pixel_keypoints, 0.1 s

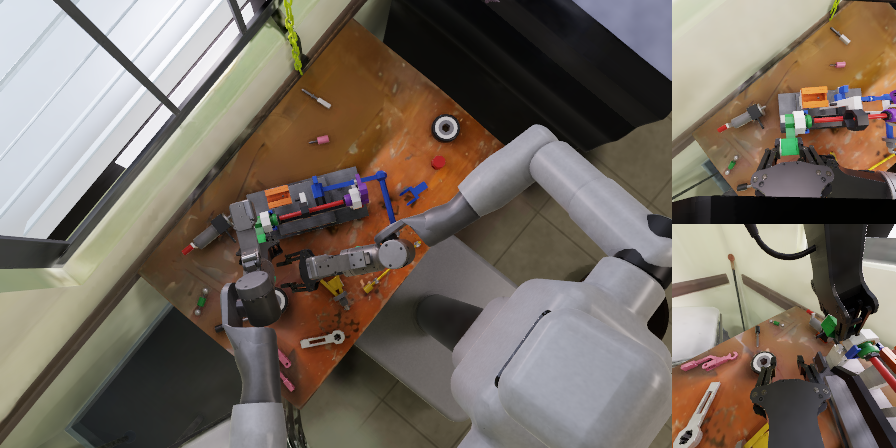R -111 110 1235, -92 20 34, -20 -98 3, 39. L -158 35 1186, -11 -37 92, 97 -26 1, 29. Camera 1330, 1 -7 -100

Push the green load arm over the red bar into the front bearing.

R508576494462612503457568503 L426570507430525503421529503
